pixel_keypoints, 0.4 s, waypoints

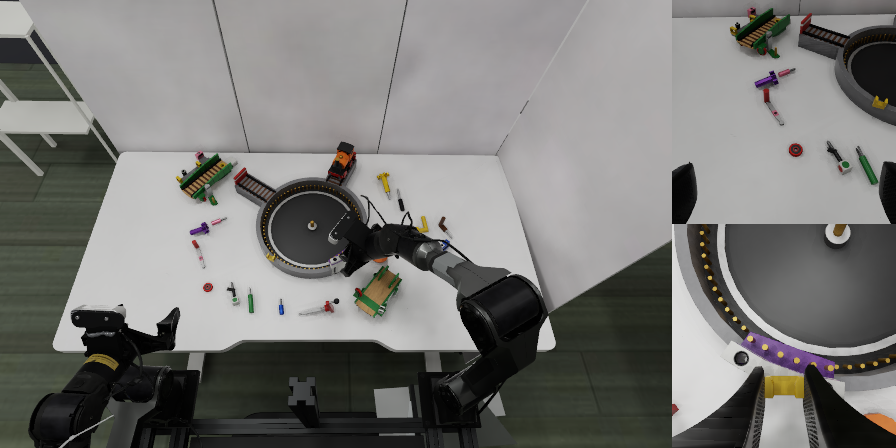R 27 70 934, -44 19 88, 55 -71 44, 21. L -350 166 719, 5 -43 90, 100 4 -4, 99. Camera 939, 3 -51 -86

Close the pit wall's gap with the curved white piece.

R537534517510548521514540511 L275705500
